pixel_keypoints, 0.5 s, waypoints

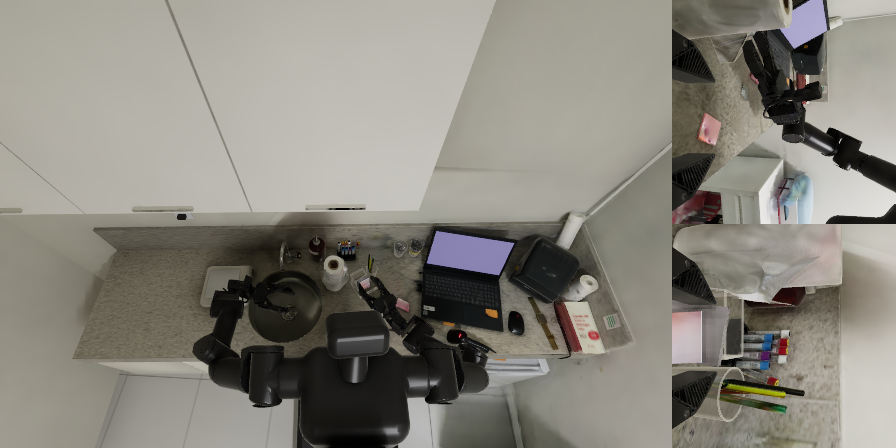R 137 266 1468, -50 -62 61, 86 -43 27, 60. L -186 329 1335, 97 25 3, -20 83 -53, 64. Camera 1460, -1 -54 -84

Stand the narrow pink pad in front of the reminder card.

R552623471528602473544586476 L429606500453633497459600502
